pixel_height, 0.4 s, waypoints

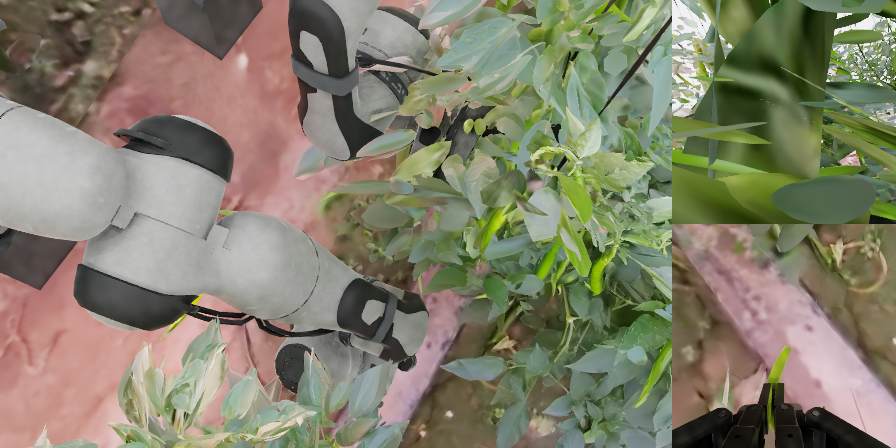R 75 1433 136, 36 91 19, 39 4 -92, 7. L 294 941 254, 84 -11 -53, -45 41 -79, 9. Camera 1431, 0 97 23, 100 0 0

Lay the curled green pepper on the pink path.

R359349012489487515494 L594197490502502502491
